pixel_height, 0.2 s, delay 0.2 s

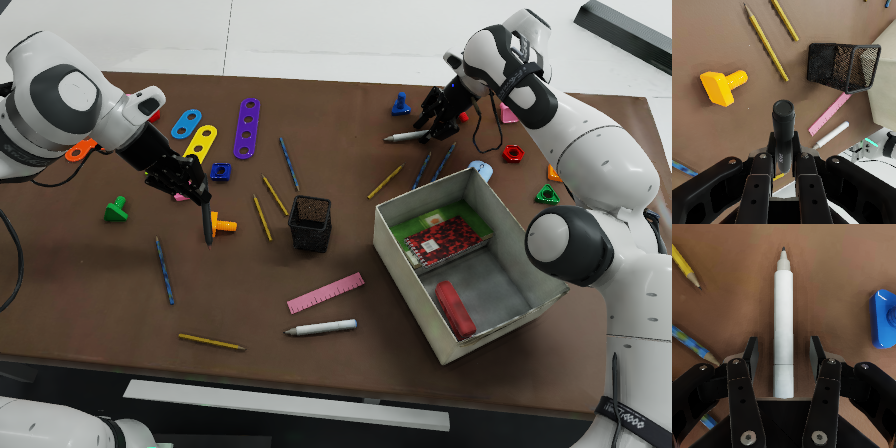R 194 833 754, -56 82 -10, -17 1 99, 47. L -268 686 468, 51 83 -20, 83 -54 -13, 15. Camera 847, -2 86 51, 100 2 0

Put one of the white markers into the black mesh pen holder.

R421133014500500500499 L227187184529528483485
